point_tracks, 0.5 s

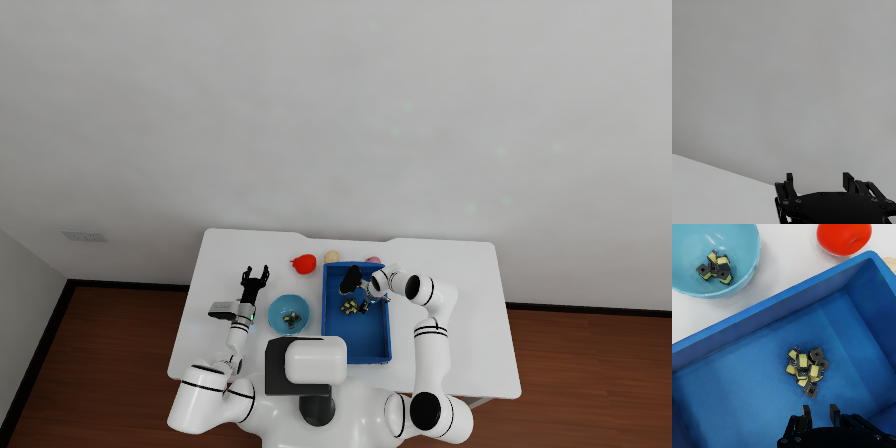R 97 284 1390, -12 42 90, 45 -78 43, 26. L -275 160 1391, 15 -80 58, 93 -9 -36, 62. Camera 1417, 1 -54 -84
0: (370.5, 296.3, 1.282)
1: (360.8, 310.8, 1.380)
2: (366.4, 299.4, 1.400)
10: (248.0, 300.7, 1.322)
11: (267.6, 268.9, 1.377)
12: (247.6, 270.1, 1.406)

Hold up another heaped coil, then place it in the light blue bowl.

0: (369.6, 298.0, 1.293)
1: (360.9, 312.6, 1.391)
2: (366.2, 300.8, 1.411)
